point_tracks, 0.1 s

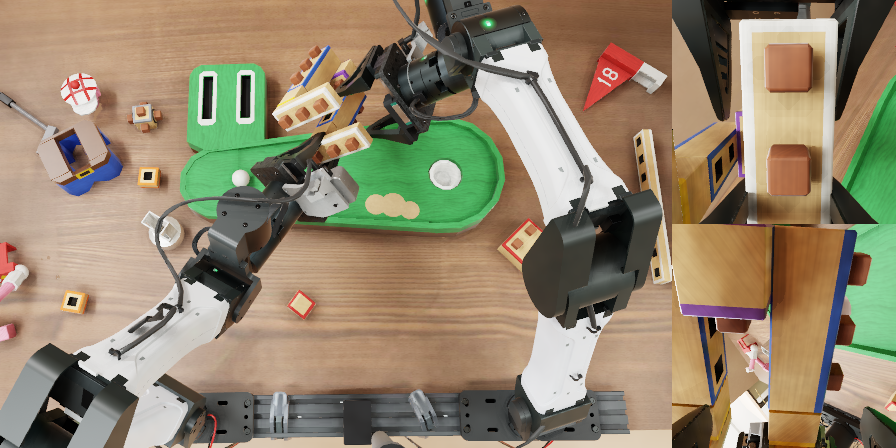R 28 -152 775, -75 22 63, 60 62 50, 71. L -15 -102 771, 53 -75 38, 59 66 47, 31. Camera 907, -1 -28 -96
0: (432.9, 77.9, 0.700)
1: (337.0, 86.4, 0.752)
2: (376.0, 134.7, 0.798)
10: (273.5, 214.8, 0.725)
11: (336.1, 161.6, 0.783)
12: (313.3, 134.1, 0.759)

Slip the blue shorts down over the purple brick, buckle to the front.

0: (425.4, 88.2, 0.704)
1: (330.3, 94.9, 0.756)
2: (369.1, 143.8, 0.801)
10: (273.5, 214.8, 0.725)
11: (333.4, 158.4, 0.780)
12: (316.1, 137.6, 0.762)
